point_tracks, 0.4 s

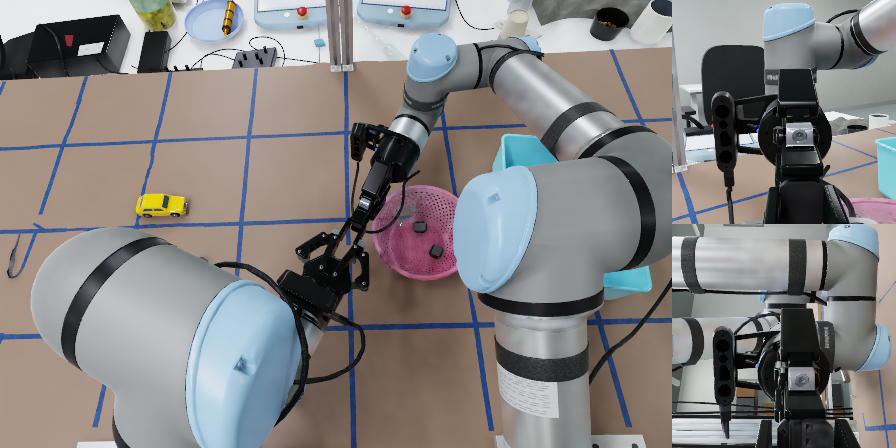R 39 -4 682, -48 80 -35, 5 42 90, 37. L 31 9 676, 47 -80 36, 88 41 -23, 25. Camera 806, -5 -42 -91
0: (389.0, 168.4, 0.724)
1: (358.6, 214.0, 0.656)
2: (358.6, 228.3, 0.708)
10: (319.6, 290.5, 0.633)
11: (366.2, 235.0, 0.671)
12: (342.5, 223.9, 0.681)

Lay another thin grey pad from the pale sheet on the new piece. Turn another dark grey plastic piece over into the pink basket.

0: (389.0, 168.4, 0.724)
1: (358.6, 219.1, 0.674)
2: (358.5, 224.1, 0.692)
10: (319.7, 290.4, 0.633)
11: (359.6, 231.6, 0.673)
12: (349.1, 226.7, 0.678)
